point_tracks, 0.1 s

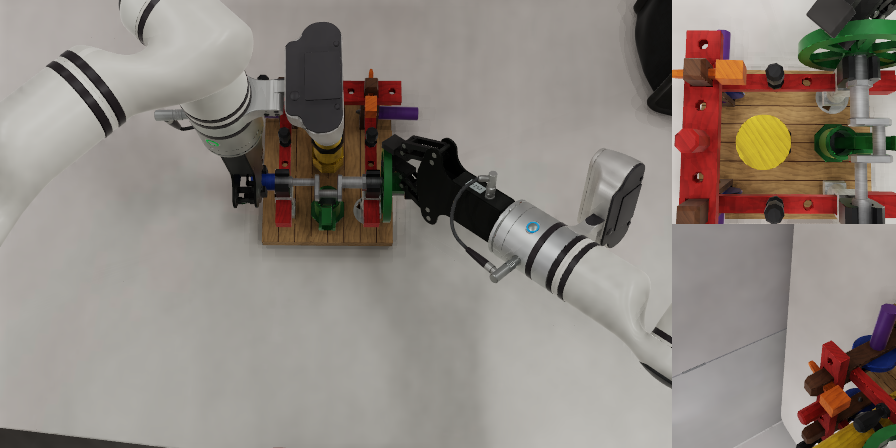R 60 -67 928, -69 -50 52, 0 72 70, 16. L -80 -44 950, 8 29 95, -1 96 -29, 16. Camera 1018, 0 -28 -96
0: (491.8, 215.8, 0.866)
1: (397.4, 141.0, 0.915)
2: (395.9, 169.5, 0.940)
10: (235.0, 134.7, 0.836)
11: (256.2, 197.0, 0.945)
12: (257.4, 163.5, 0.955)

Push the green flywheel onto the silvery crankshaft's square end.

0: (504.1, 224.1, 0.858)
1: (408.4, 148.4, 0.908)
2: (406.7, 176.4, 0.933)
10: (234.9, 134.7, 0.836)
11: (256.4, 189.5, 0.947)
12: (257.1, 170.8, 0.953)
